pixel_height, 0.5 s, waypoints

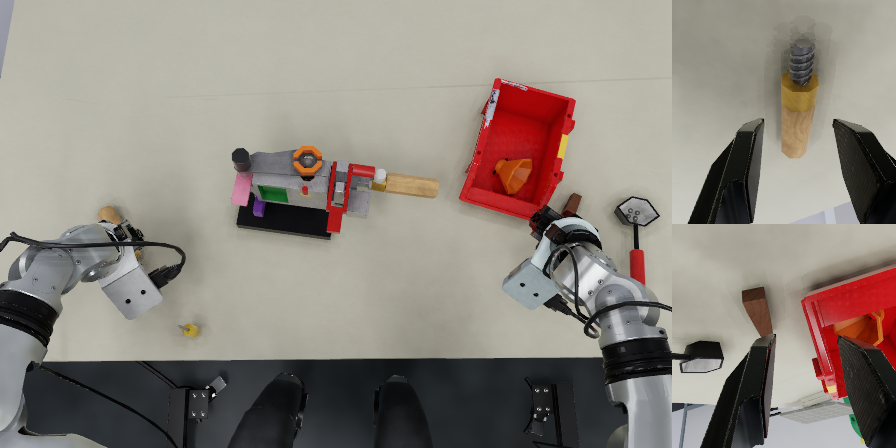R 279 749 197, 10 89 45, -81 -19 55, 36. L -285 771 173, -14 97 22, -84 0 -54, 40. Camera 823, 0 97 26, 100 0 0

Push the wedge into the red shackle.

R563233056497493484499 L121249052500500500501
